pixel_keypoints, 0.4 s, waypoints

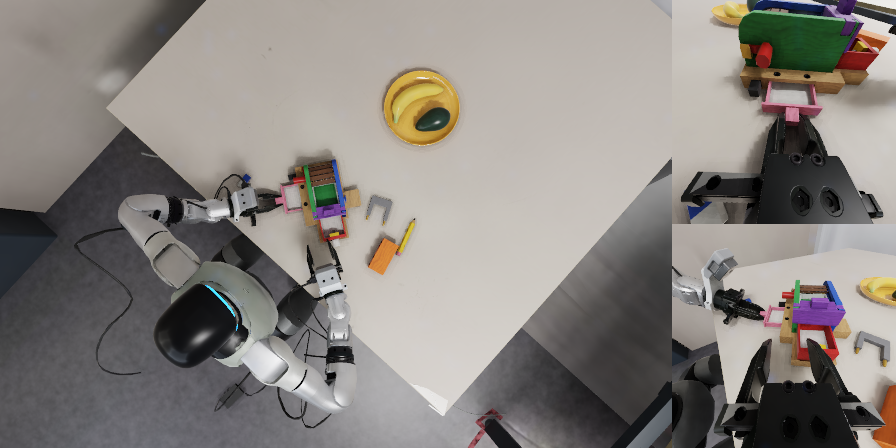R -43 55 1247, -29 -91 30, 95 -30 2, 45. L -152 -61 1319, 91 -16 38, 19 98 -4, 16. Camera 1327, 0 -4 -100

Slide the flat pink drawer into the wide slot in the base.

R497601500468540500496526500 L403476499449473499446458499
